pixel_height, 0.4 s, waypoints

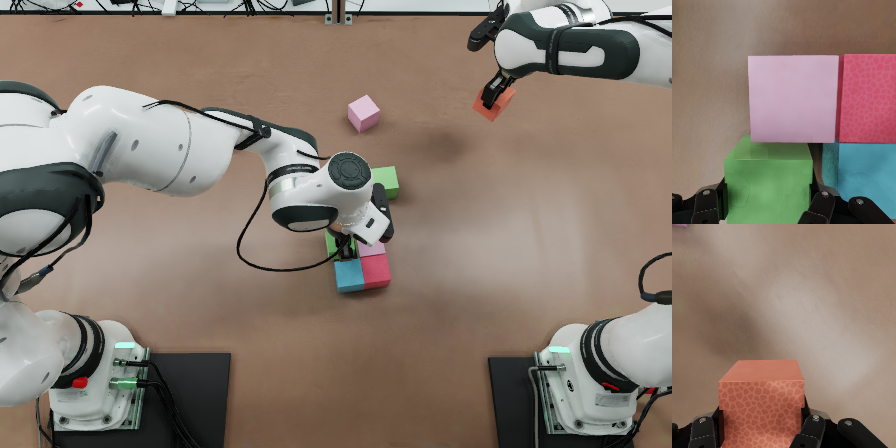R 367 842 644, 0 100 0, 69 0 72, 57. L 7 972 336, -3 100 0, 14 0 -99, 59. Camera 1022, 0 93 36, 100 0 0

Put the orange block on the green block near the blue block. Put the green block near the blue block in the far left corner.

R495097180500500500460 L343242041500500497460
